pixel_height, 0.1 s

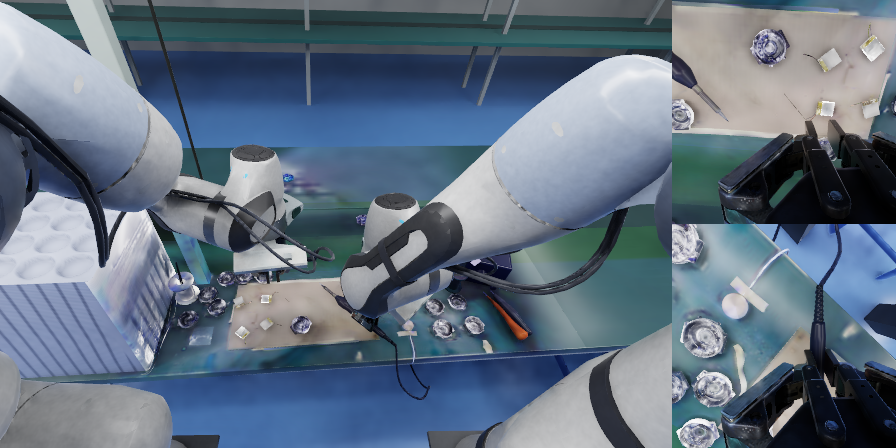R 108 692 373, -1 99 -12, -69 -9 -72, 16. L -126 640 460, -1 100 0, -98 -1 -18, 19. Camera 742, 3 70 71, 100 -4 0

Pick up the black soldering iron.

R368325062475499511484 L273277102500500500501
